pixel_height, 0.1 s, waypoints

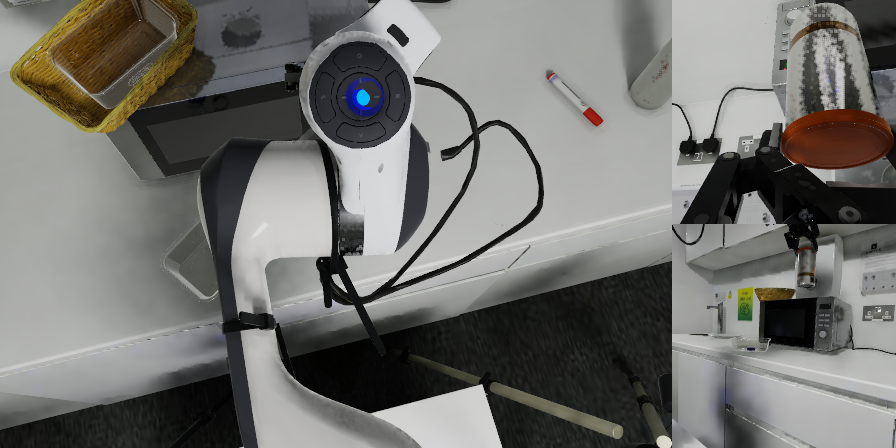R 13 645 411, -1 82 57, -100 0 -2, 76. Camera 1050, 0 95 32, 100 0 0

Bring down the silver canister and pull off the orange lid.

R362118348499506499484
